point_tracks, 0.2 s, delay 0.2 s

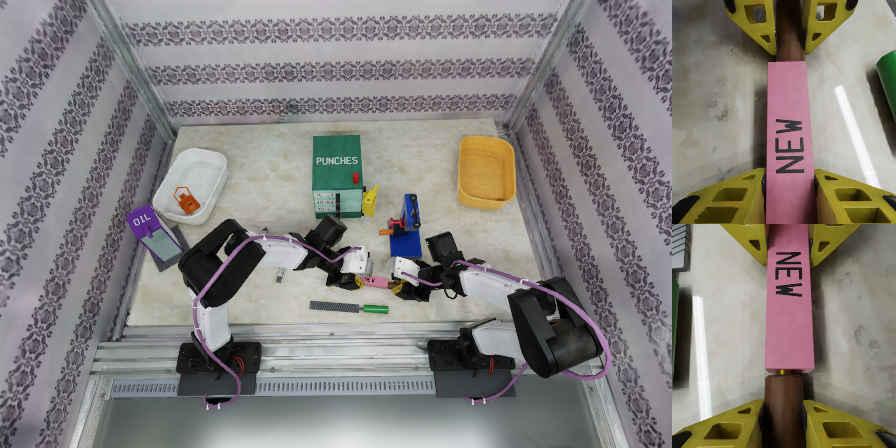R 162 164 984, -64 28 72, 17 -86 48, 18. L 67 147 994, 73 46 50, -20 85 -49, 22. Camera 957, -2 -49 -87
0: (434.5, 278.2, 0.898)
1: (396.3, 292.7, 0.975)
2: (397.6, 279.4, 0.993)
10: (328.0, 260.4, 0.934)
11: (359.8, 286.3, 0.984)
12: (362.4, 271.9, 1.005)

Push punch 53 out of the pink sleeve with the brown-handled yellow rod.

0: (434.5, 278.1, 0.897)
1: (396.8, 289.8, 0.979)
2: (397.4, 282.7, 0.988)
10: (330.9, 262.0, 0.934)
11: (363.4, 284.0, 0.989)
12: (364.7, 277.1, 0.999)
